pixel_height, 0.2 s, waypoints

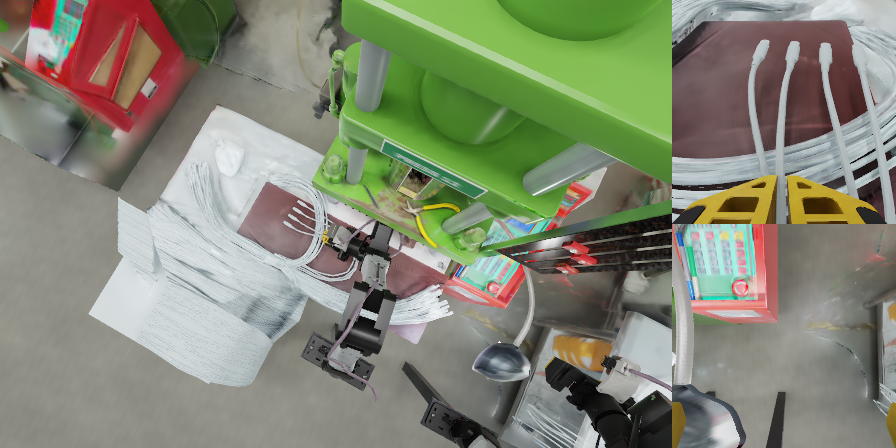R 525 802 -195, 20 89 41, 88 2 -47, 94. L -29 1072 142, -84 37 39, 43 1 90, 3. Camera 1107, 0 99 16, 100 0 0

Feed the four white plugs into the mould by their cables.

R579375305 L326236044504499505497
